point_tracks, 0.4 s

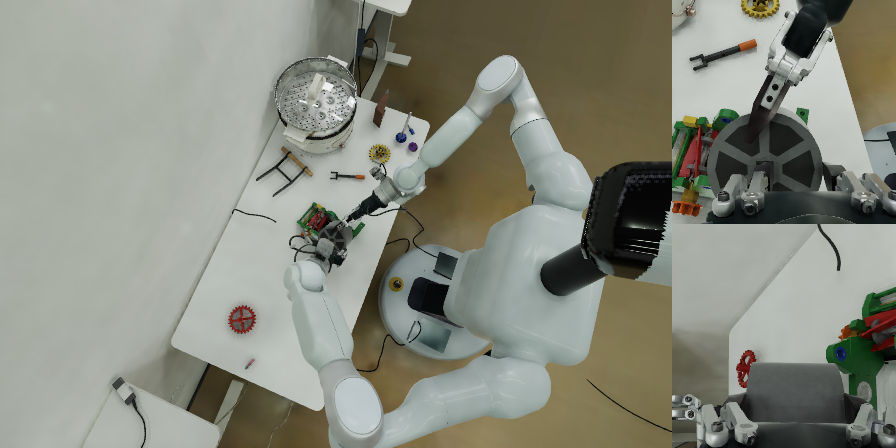R 0 16 1182, -76 52 40, 32 -24 92, 78. L 11 69 1150, 31 -24 92, 86 48 -17, 43. Camera 1336, 0 -23 -97
0: (364.1, 209.7, 1.134)
1: (331.2, 232.4, 1.137)
2: (340.5, 225.2, 1.227)
10: (327.0, 257.0, 1.040)
11: (347.7, 249.6, 1.145)
12: (330.9, 240.2, 1.155)

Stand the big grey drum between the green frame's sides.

0: (364.1, 209.2, 1.135)
1: (333.3, 230.3, 1.157)
2: (338.7, 226.1, 1.209)
10: (327.1, 256.9, 1.039)
11: (349.8, 250.6, 1.143)
12: (329.1, 238.9, 1.156)
